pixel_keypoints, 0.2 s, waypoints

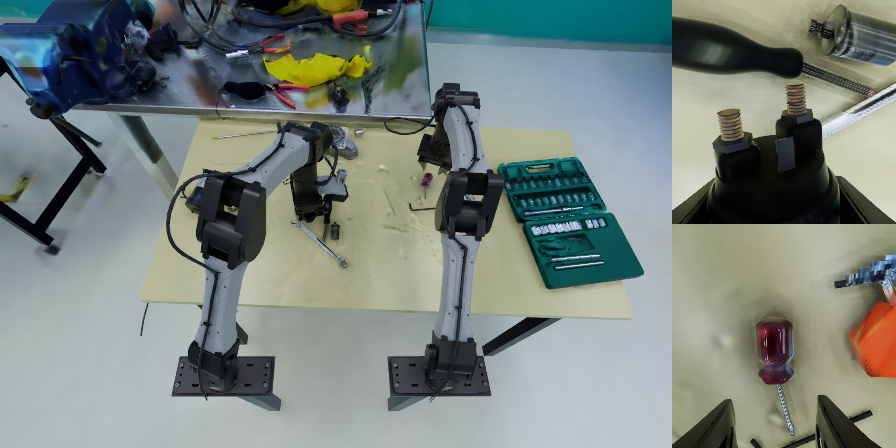R 264 -154 983, 2 40 91, 93 32 -16, 39. L -73 -37 926, -2 55 84, 21 82 -53, 54. Camera 845, -1 -51 -86

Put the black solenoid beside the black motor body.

R609370486585403490609415489 L469432497473483511472468487
